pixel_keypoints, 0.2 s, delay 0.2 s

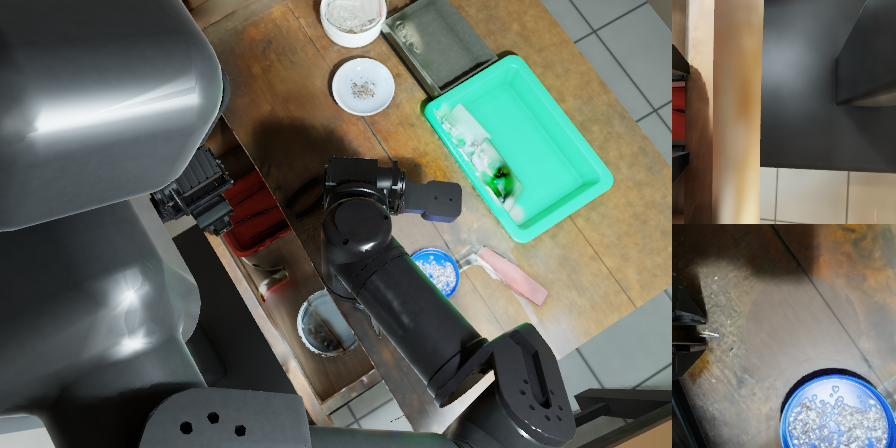R 34 1 972, 0 24 97, -7 97 -24, 14. L -200 -14 1059, 1 23 97, -55 -81 20, 41. Camera 961, 0 -24 -97

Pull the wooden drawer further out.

R525470500523487499521515501 L365459500371468499389509500
